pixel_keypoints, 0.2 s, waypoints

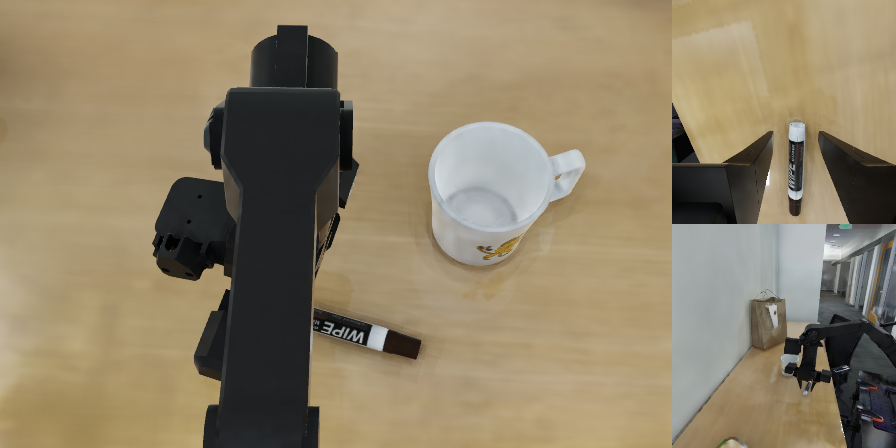R -45 56 784, -10 42 90, 30 -85 43, 41. Camera 768, 0 -45 -89

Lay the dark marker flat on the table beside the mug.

R449498483427657484455543487
